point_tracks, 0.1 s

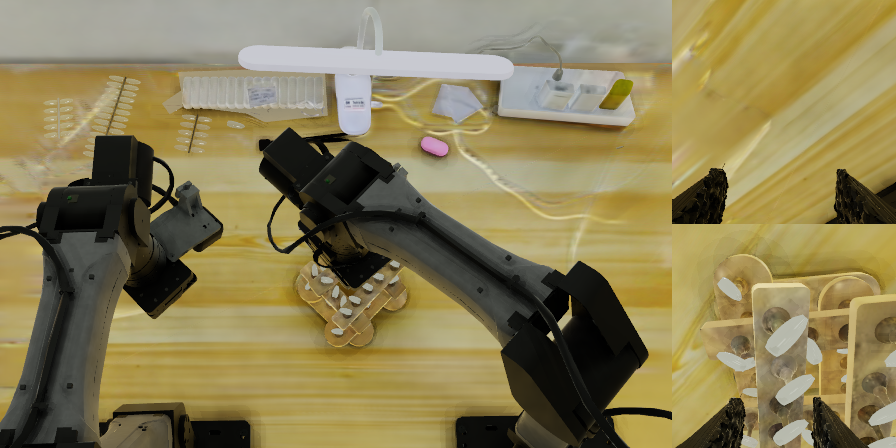R 13 44 889, 1 31 95, 64 72 -24, 35. L -216 70 874, 0 31 95, 72 66 -21, 54. Camera 967, 0 -30 -96
0: (346.4, 230.2, 0.774)
1: (332.1, 242.9, 0.895)
2: (361.1, 275.8, 0.882)
10: (132.4, 254.8, 0.760)
11: (179.1, 302.1, 0.866)
12: (139.0, 260.8, 0.882)

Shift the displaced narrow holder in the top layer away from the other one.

0: (347.4, 234.0, 0.783)
1: (332.5, 245.9, 0.904)
2: (361.2, 278.4, 0.891)
10: (132.5, 254.8, 0.760)
11: (179.4, 302.1, 0.866)
12: (139.1, 260.6, 0.882)
